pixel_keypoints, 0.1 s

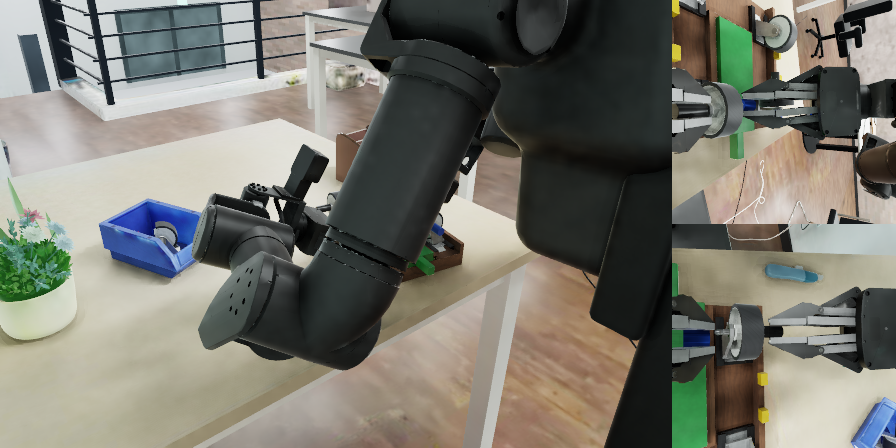R 114 7 971, -51 85 15, -45 -41 79, 15. L 40 28 932, 81 18 56, 45 42 -79, 13. Camera 551, 0 -88 -47

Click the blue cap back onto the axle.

R603420494569511500563504488 L464506500526528505521520495
